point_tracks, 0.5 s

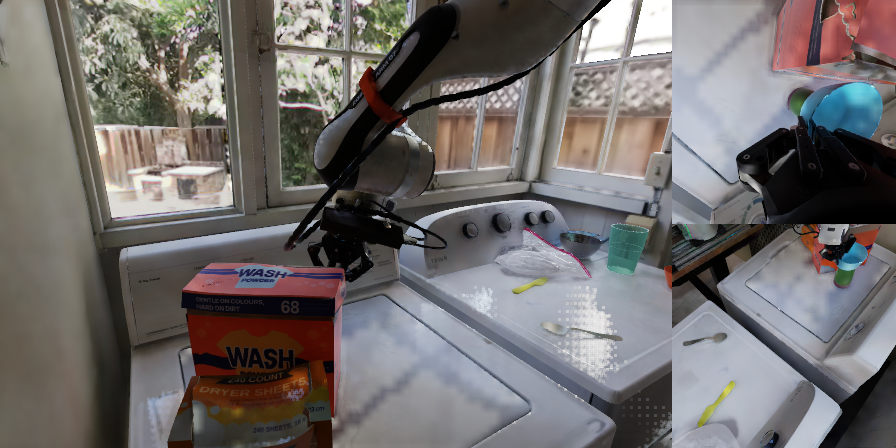R -12 127 689, -27 92 28, -96 -25 -10, 4. Camera 465, 1 -95 -30
0: (347.1, 232.9, 0.654)
1: (335.9, 291.1, 0.690)
2: (323.8, 288.2, 0.687)

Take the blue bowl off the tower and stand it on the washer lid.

0: (382.4, 213.7, 0.656)
1: (368.7, 272.5, 0.691)
2: (358.7, 270.1, 0.689)
